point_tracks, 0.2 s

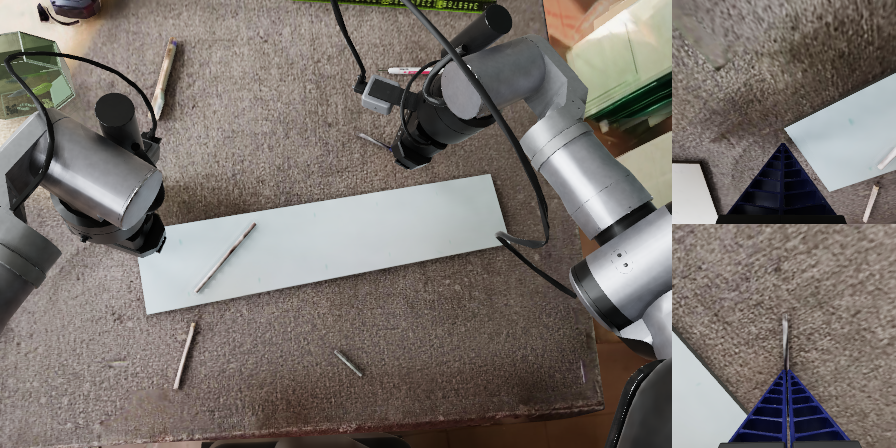R 92 -121 919, -40 15 91, 37 -88 31, 5. L -290 28 806, -19 25 95, 94 34 9, 0. Camera 841, 18 -25 -95
0: (436.6, 124.0, 0.811)
1: (391.7, 153.5, 0.916)
2: (397.0, 140.4, 0.923)
10: (109.8, 222.3, 0.692)
11: (132.7, 246.8, 0.807)
12: (118.7, 241.9, 0.805)

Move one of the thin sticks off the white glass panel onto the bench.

0: (436.9, 124.2, 0.810)
1: (392.5, 152.3, 0.916)
2: (396.9, 141.7, 0.922)
